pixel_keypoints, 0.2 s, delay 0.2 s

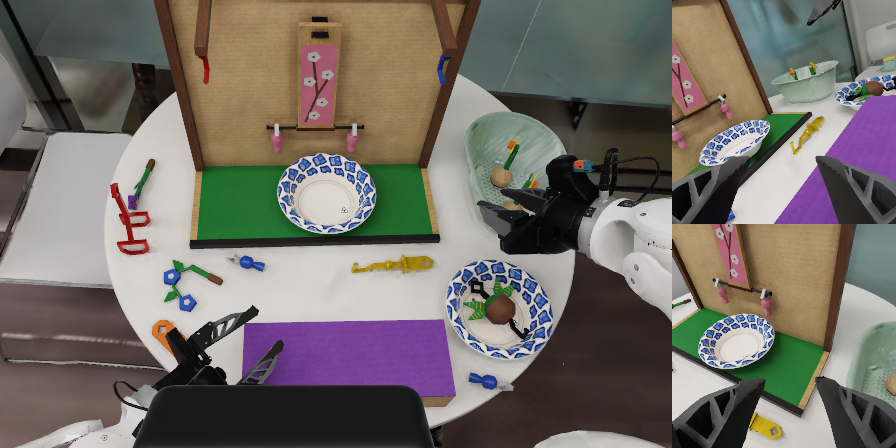R 223 -35 769, -49 -35 80, 85 -39 35, 32. L -96 143 739, 65 -53 55, 65 76 -3, 43. Camera 847, 6 -53 -84

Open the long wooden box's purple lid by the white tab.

R740532455640504442666469450 L365777498453719495432667487
